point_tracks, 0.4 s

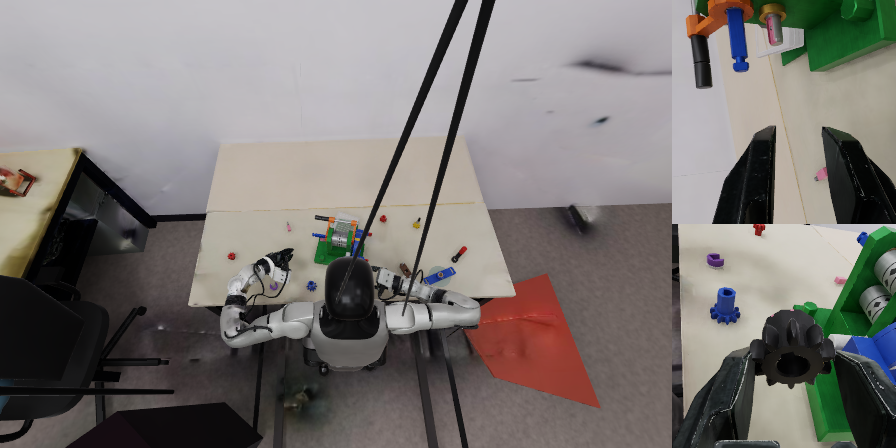R 92 177 1041, -91 -15 38, 26 -93 25, 39. L -162 105 1069, 64 -33 69, -20 80 56, 22. Camera 1119, -1 -49 -87
0: (396.5, 282.8, 0.995)
1: (360.3, 283.4, 1.033)
2: (364.3, 266.8, 1.048)
10: (263.4, 267.9, 0.986)
11: (290.1, 257.8, 1.081)
12: (291.4, 249.0, 1.057)

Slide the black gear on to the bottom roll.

0: (387.5, 283.9, 1.017)
1: (355.4, 279.0, 1.075)
2: (357.5, 274.3, 1.085)
10: (263.4, 267.8, 0.986)
11: (290.1, 257.7, 1.081)
12: (291.4, 249.0, 1.058)
